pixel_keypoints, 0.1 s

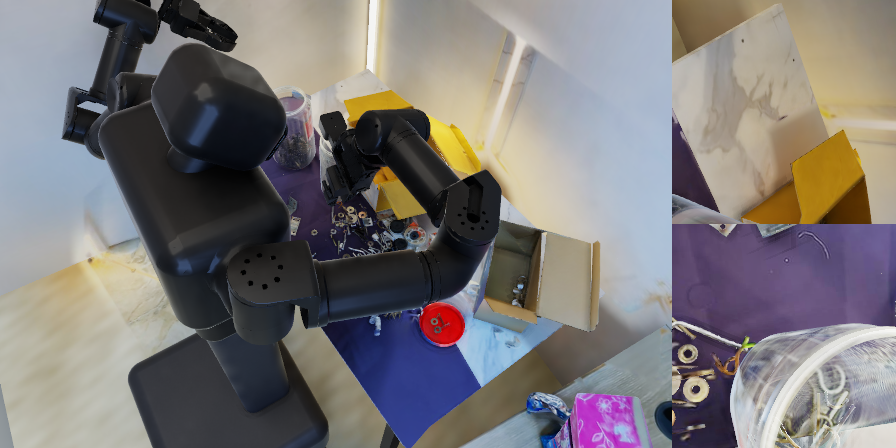R 5 -59 1227, -16 31 94, 92 -30 26, 20. L -260 -451 1325, 81 33 48, 1 81 -58, 26. Camera 1097, -1 -55 -83

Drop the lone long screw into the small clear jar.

R500456532488501523506491524 L350191500395236502397221498
